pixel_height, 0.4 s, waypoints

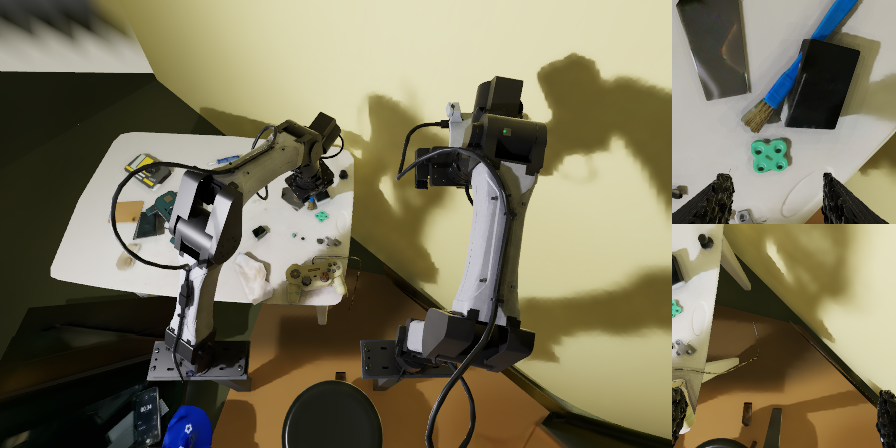R 215 550 417, -4 88 47, 100 3 2, 94. L -38 776 525, 7 98 18, 80 -16 57, 46. Camera 862, 2 87 49, 100 -3 0

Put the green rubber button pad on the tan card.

R443175312 L322207050485496503501
